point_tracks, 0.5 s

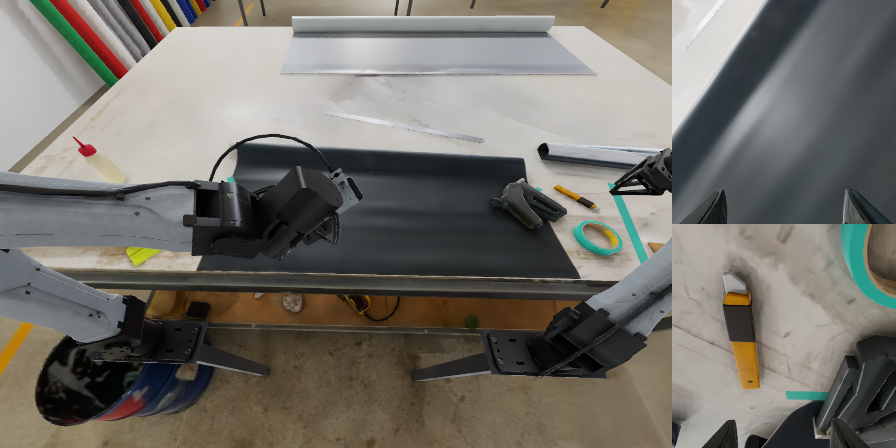R 705 -92 604, -22 32 92, -76 53 -37, 39. L -29 -47 490, 30 -35 89, 56 82 14, 50. Camera 557, -1 -56 -83
0: (698.3, 159.5, 0.493)
1: (625.1, 181.2, 0.615)
2: (617.2, 192.6, 0.593)
10: (294.9, 221.0, 0.383)
11: (331.4, 215.0, 0.494)
12: (311.7, 186.0, 0.485)

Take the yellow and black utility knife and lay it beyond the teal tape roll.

0: (696.4, 161.0, 0.496)
1: (623.9, 182.0, 0.618)
2: (615.8, 193.7, 0.596)
10: (294.9, 221.2, 0.383)
11: (331.4, 215.0, 0.494)
12: (311.7, 186.0, 0.485)
